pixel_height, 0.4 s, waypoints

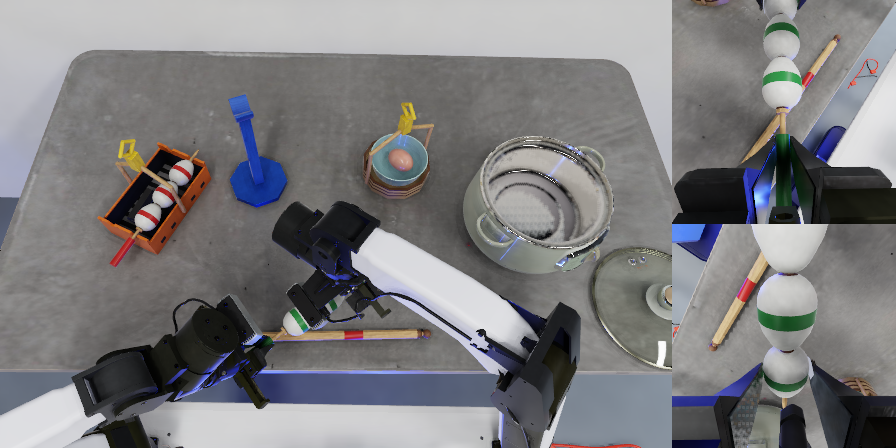R 44 711 263, 17 97 19, -60 -5 80, 41. L -96 720 158, 50 79 37, 60 0 -80, 13. Camera 852, 2 89 45, 100 -2 0

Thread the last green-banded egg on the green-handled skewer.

R355278142500500500517 L264345131500500500487
